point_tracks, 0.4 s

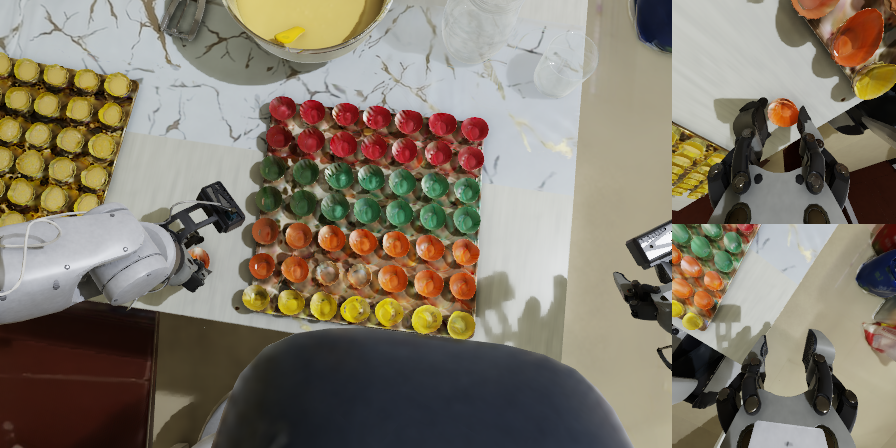R 402 61 832, -21 -39 90, 90 -44 2, 52. L -215 58 954, 14 9 99, 60 78 -16, 37. Camera 980, 0 -20 -98
0: (703.1, 316.3, 0.724)
1: (613.0, 281.4, 0.832)
2: (660.8, 257.9, 0.833)
10: (163.5, 258.6, 0.835)
11: (206.2, 276.5, 0.949)
12: (185.1, 246.9, 0.958)

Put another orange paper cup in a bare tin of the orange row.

0: (703.1, 316.5, 0.724)
1: (613.1, 281.6, 0.832)
2: (660.9, 258.0, 0.833)
10: (162.4, 257.7, 0.827)
11: (205.4, 275.4, 0.941)
12: (184.6, 246.3, 0.950)
